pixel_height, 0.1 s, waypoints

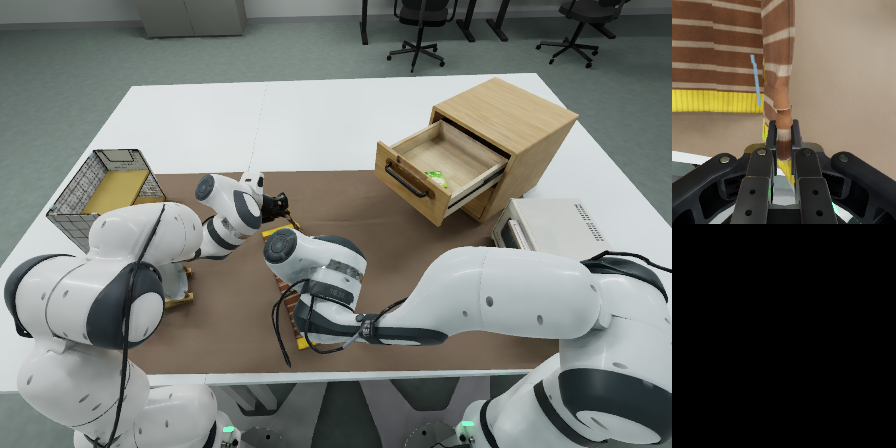R -20 781 397, 25 95 19, 87 -31 39, 12. L -188 826 732, 42 79 45, 75 -58 33, 12. Camera 956, -1 77 64, 100 2 0

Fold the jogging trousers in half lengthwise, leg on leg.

R311305153504503502489 L269220113510498493488
